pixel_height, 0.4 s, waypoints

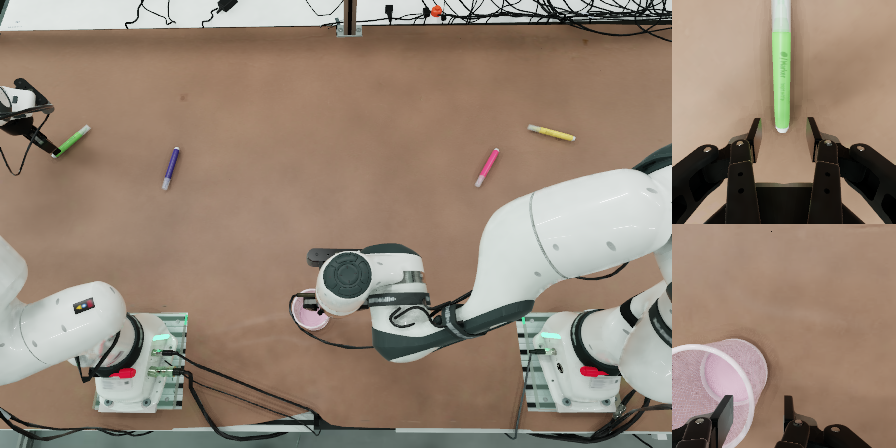R -19 930 120, -9 100 1, 100 9 0, 40. L -832 1001 584, 1 100 -1, 77 -1 -64, 45. Camera 1044, -1 95 33, 100 1 0

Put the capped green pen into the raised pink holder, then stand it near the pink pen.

R330309090499500502501 L055149022501500500501
